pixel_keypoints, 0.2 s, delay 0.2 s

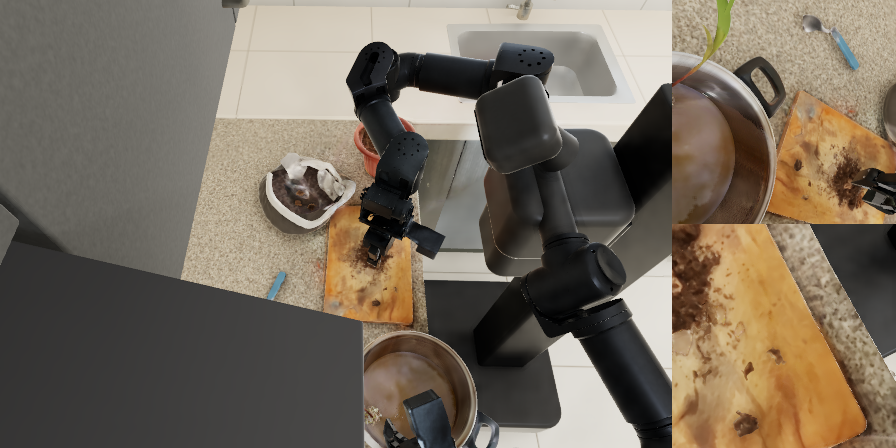R 100 73 1078, -1 54 84, -50 73 -47, 35. L 113 327 749, -20 -12 97, 94 -28 17, 41. Camera 1054, 0 -53 -85

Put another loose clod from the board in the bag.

R568557526566575526557607523 L599862500585790500553808501
